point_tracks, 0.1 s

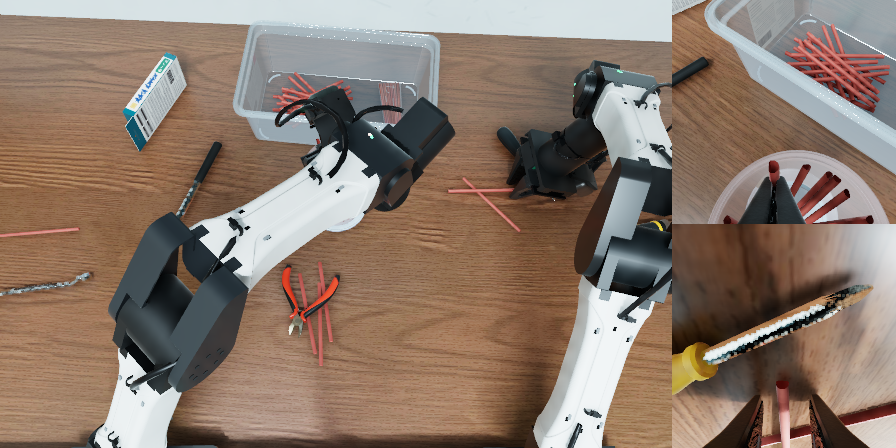R 291 -59 949, -39 41 82, 6 91 -42, 24. L -17 -101 815, -39 -31 86, 85 -47 22, 2. Camera 858, 0 -40 -91
0: (568.9, 149.5, 0.850)
1: (513.1, 175.6, 0.959)
2: (518.1, 199.5, 0.940)
10: (360.8, 171.9, 0.711)
11: (330.4, 148.0, 0.817)
12: (316.8, 155.0, 0.813)

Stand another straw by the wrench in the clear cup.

0: (570.0, 150.5, 0.849)
1: (514.3, 175.9, 0.958)
2: (519.5, 200.5, 0.939)
10: (361.1, 178.4, 0.726)
11: (329.1, 155.4, 0.831)
12: (317.1, 161.7, 0.826)
